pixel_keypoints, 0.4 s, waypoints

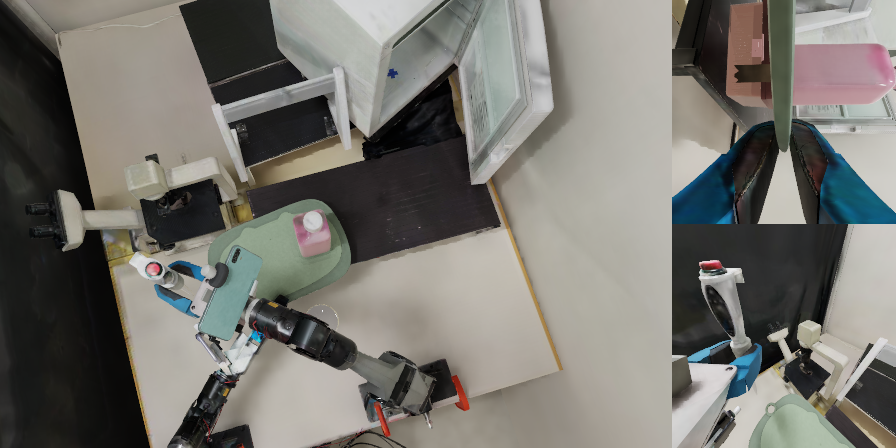R -314 103 1050, -88 -34 35, 42 -89 20, 33. L -124 179 1297, 51 -83 22, 2 -24 -97, 6. Camera 1534, 0 -20 -98

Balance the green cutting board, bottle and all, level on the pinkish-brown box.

R386618500329597501340566499 L420682500447614496448616505
